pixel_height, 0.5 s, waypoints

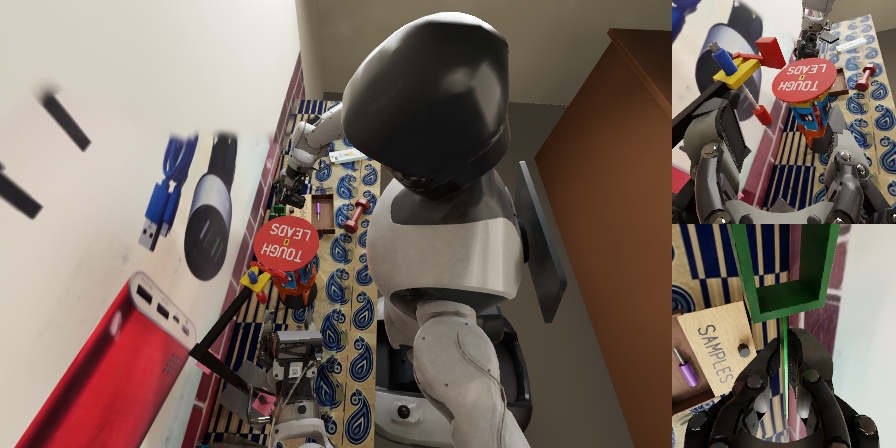R -185 867 698, -46 85 -27, -89 -45 8, 5. L -86 597 211, -17 7 98, 94 32 13, 65. Camera 1055, 0 82 57, 100 0 0

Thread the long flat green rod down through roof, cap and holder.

R283187275472494508495 L269265565481494514501
